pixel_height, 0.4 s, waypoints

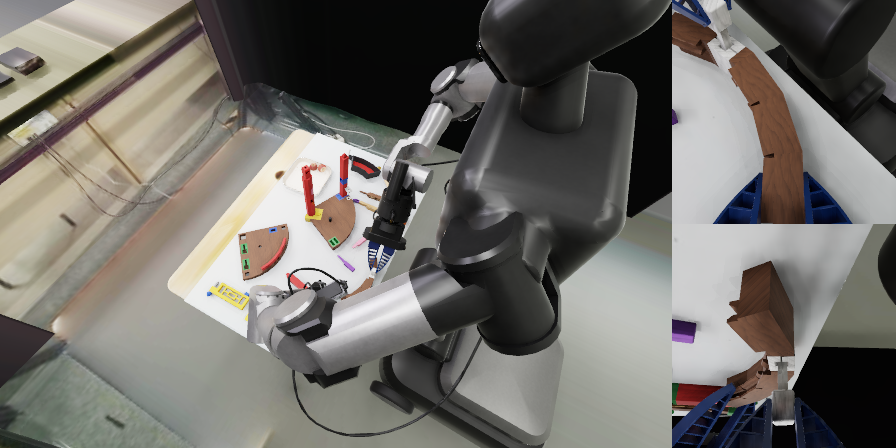R 111 842 353, -24 78 -59, 93 0 -37, 12. L 26 888 272, 72 63 29, 38 0 -93, 22. Camera 910, 0 86 51, 100 0 0

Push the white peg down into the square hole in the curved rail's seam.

R374270055500500500488 L346300022500500500478
